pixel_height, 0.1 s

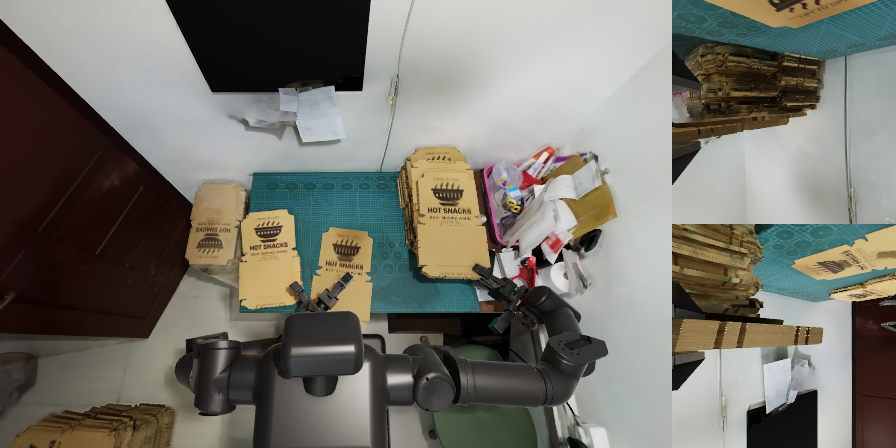R 450 1037 230, -76 0 65, 0 -100 0, 24. L 32 1091 216, 69 -6 72, -3 -100 -5, 41. Camera 1237, -1 93 36, 100 1 0

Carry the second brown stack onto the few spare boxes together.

R476270200500500500518 L341283133498498501497
